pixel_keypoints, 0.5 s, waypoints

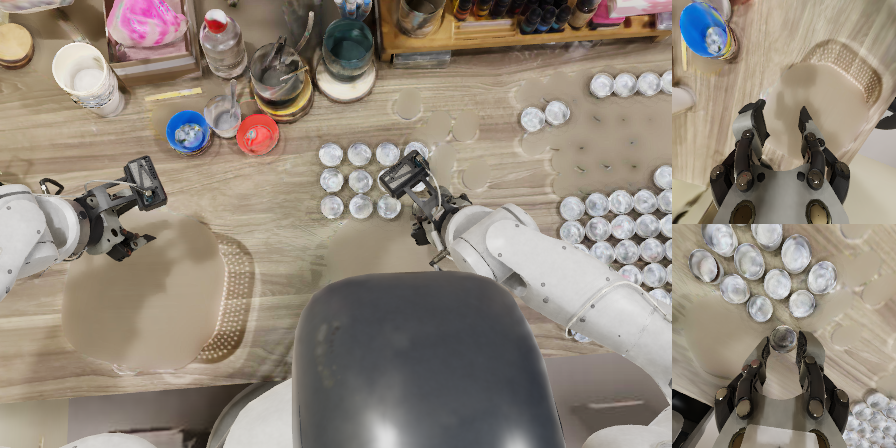R 138 -19 1318, -27 -20 94, 78 -62 10, 37. L -287 -1 1256, 41 -5 91, 43 89 -14, 42. Camera 1342, 0 -16 -99

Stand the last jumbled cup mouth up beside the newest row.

R614500521570492519596461519 L250506500315530500296469500
